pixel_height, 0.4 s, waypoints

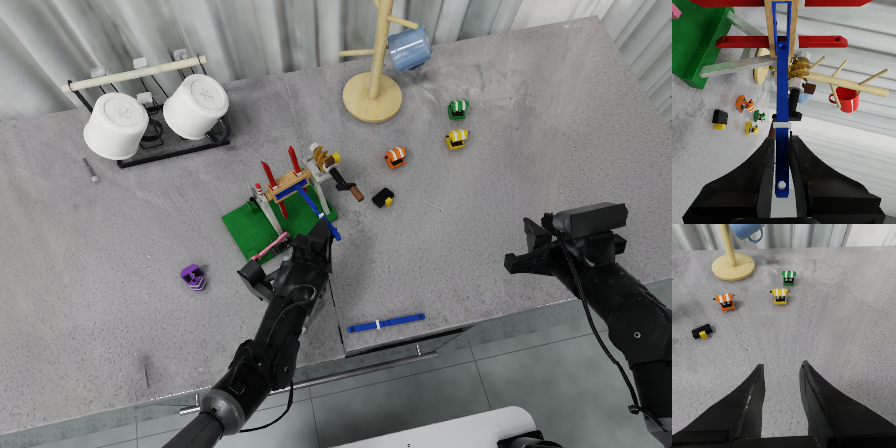R 292 582 250, -17 57 80, 98 1 21, 27. L -23 626 259, 33 14 93, -13 -97 20, 9. Camera 759, -1 92 40, 100 1 0

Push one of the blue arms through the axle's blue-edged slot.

R538224178500500500501 L323228133499500499491
